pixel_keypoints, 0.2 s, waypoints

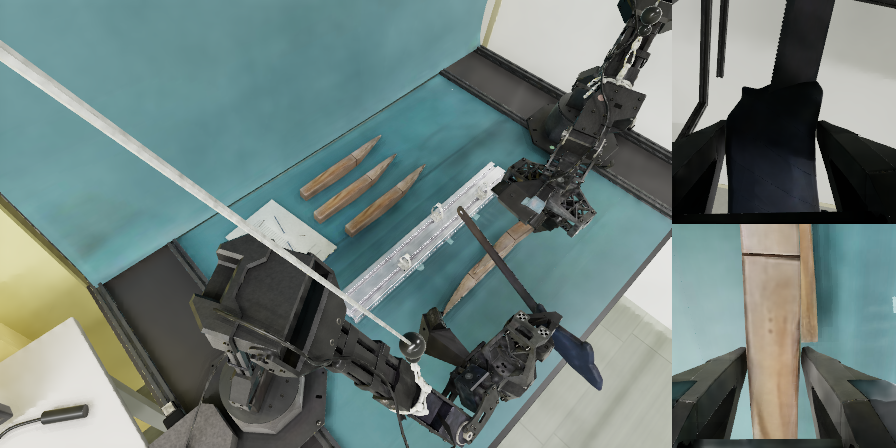R 357 -3 802, -1 56 83, -60 -67 45, 27. L 302 148 624, 77 -47 43, -5 -71 -70, 45. Camera 792, 0 -56 -83

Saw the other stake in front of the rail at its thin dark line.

R722399495697473503689463488 L683699508734617532730630481
